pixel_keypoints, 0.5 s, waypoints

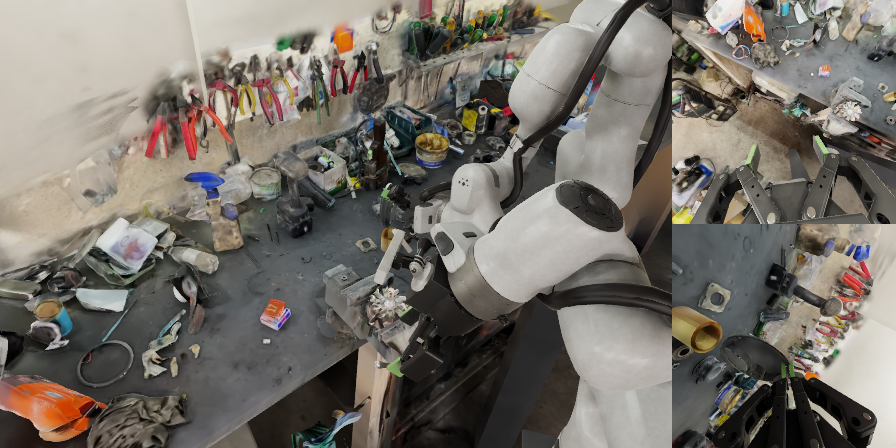R 138 -78 1355, -63 -27 72, -57 -47 -67, 6. L 91 175 725, -47 57 68, 29 -62 73, 87. Camera 997, 1 -77 -64

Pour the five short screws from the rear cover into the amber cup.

R594509507561474488559470490 L614624500569637502555730498
